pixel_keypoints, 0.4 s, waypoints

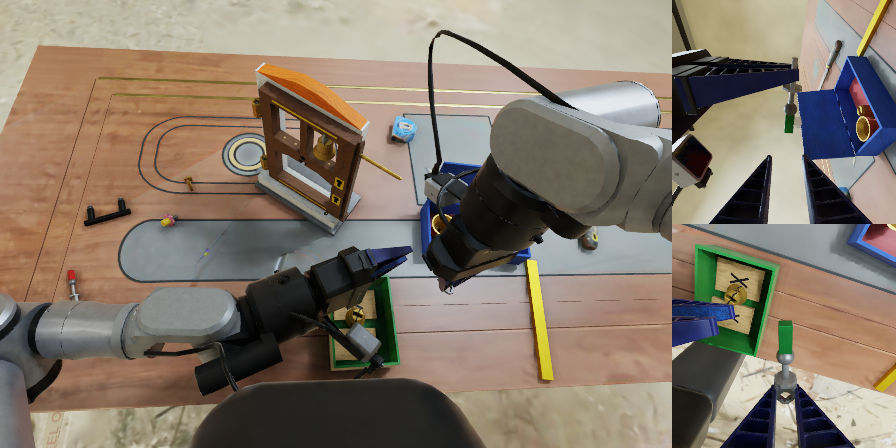R 163 87 532, -14 53 84, 92 -24 31, 17. L 101 48 545, 92 -28 29, -11 51 85, 27. Camera 723, 9 -43 -90

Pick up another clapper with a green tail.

R651530500606591505617586495 L499592490567566498580546488
